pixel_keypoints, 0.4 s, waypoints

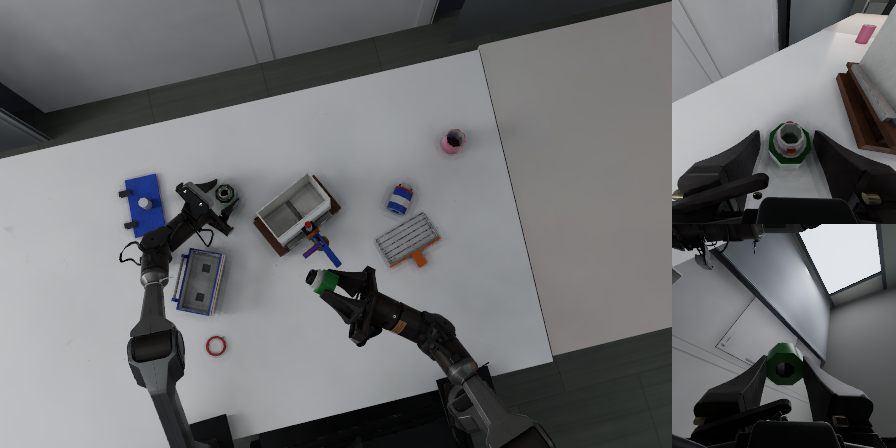R -9 113 1135, -87 -44 -21, -14 65 -75, 45. L -265 -74 1506, 57 -58 58, 75 65 -9, 69. Camera 1499, 0 -15 -99

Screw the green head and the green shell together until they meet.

R551634500496587485494599515 L356498503405474503376436504
